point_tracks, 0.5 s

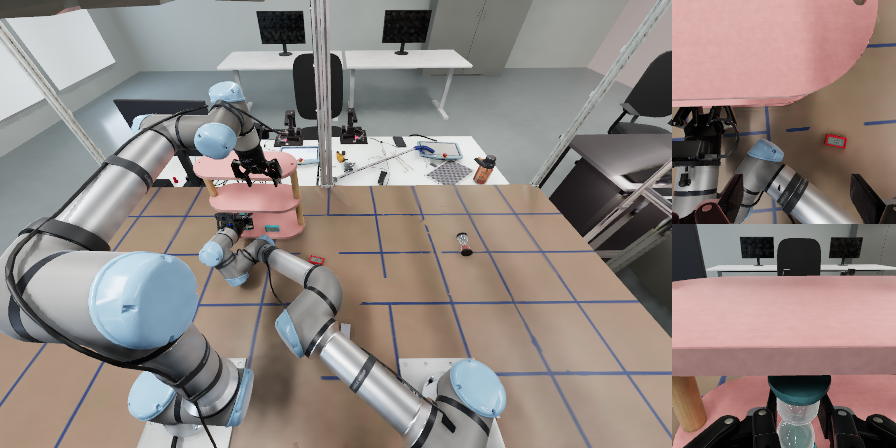R -409 -34 1134, 5 -48 87, 100 4 -4, 35. L -244 -130 855, 7 58 82, 100 1 -9, 88. Camera 917, 0 -68 -73
0: (233.7, 229.9, 1.029)
1: (238.5, 216.2, 1.135)
2: (250.6, 216.7, 1.133)
10: (251.9, 157.4, 0.758)
11: (279.4, 185.5, 0.850)
12: (248.5, 185.5, 0.860)

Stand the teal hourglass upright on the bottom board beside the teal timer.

0: (234.9, 232.2, 1.043)
1: (235.2, 218.3, 1.150)
2: (255.9, 219.0, 1.146)
